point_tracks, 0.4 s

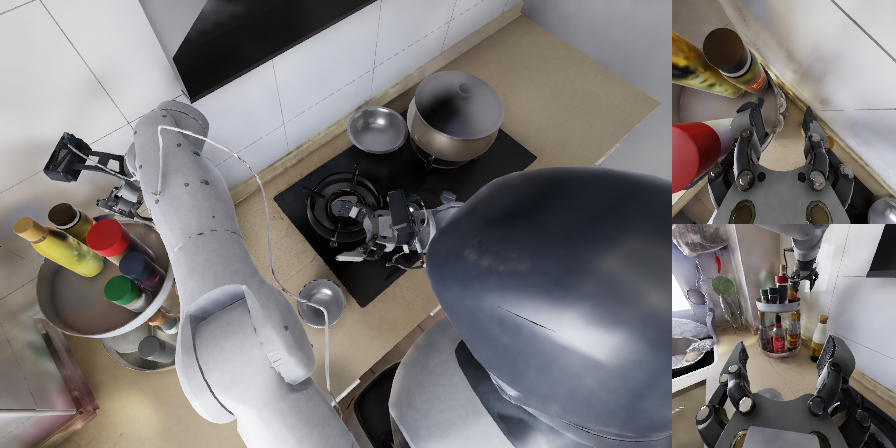R -3 11 713, -98 -1 -21, -8 -90 43, 101. L -396 -51 708, -69 25 68, 11 -89 43, 49. Camera 980, 0 -43 -90
0: (395.7, 230.5, 0.738)
1: (337.2, 260.6, 0.687)
2: (332.0, 201.6, 0.739)
10: (143.6, 174.3, 0.626)
11: (127.4, 180.2, 0.723)
12: (114.2, 212.7, 0.693)

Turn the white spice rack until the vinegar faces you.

0: (395.8, 230.5, 0.738)
1: (337.2, 260.3, 0.687)
2: (332.1, 201.6, 0.739)
10: (138.1, 176.4, 0.633)
11: (121.5, 183.1, 0.729)
12: (108.9, 215.6, 0.698)
